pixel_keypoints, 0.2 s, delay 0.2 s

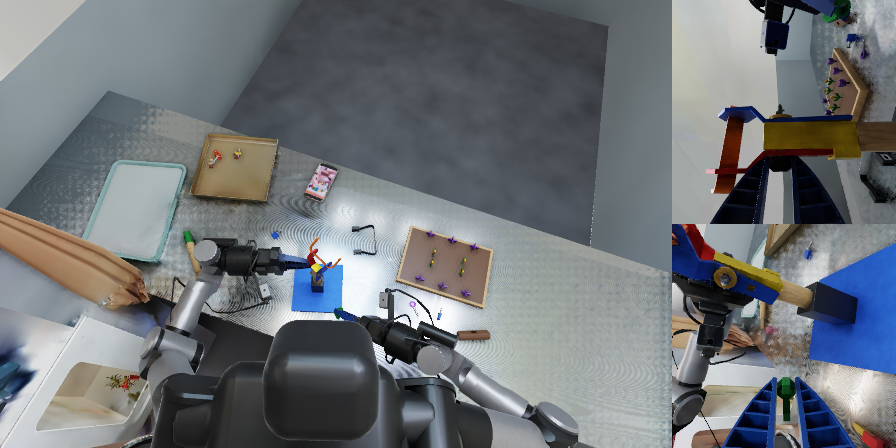R 10 250 1045, -81 -29 51, 45 24 86, 14. L -78 110 1050, 100 4 -1, -1 44 90, 18. Camera 1193, 2 -43 -90

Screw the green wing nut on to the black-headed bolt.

R530649491498602478501599467 L431555500473560493472557508
